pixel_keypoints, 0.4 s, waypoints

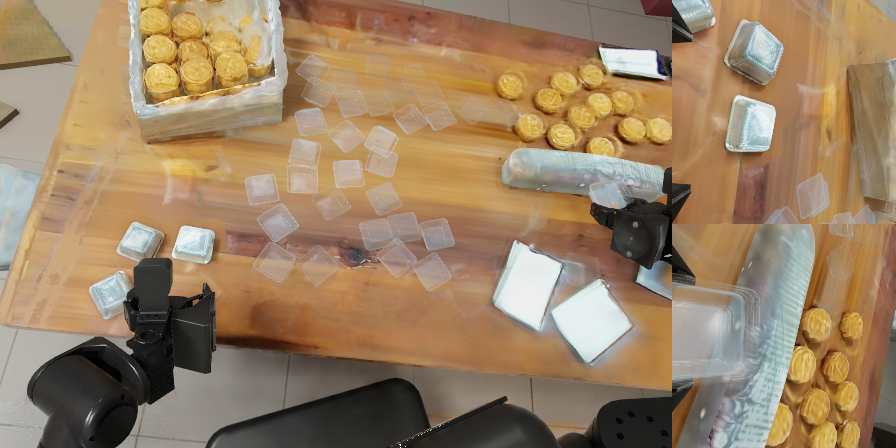R 577 -40 1083, -32 -38 87, 94 -21 25, 66. L -282 110 889, -15 -40 90, 99 1 16, 98. Camera 990, 16 -36 -92

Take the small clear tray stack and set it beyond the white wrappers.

R849530530795493537828498527 L310672501343598502270631487
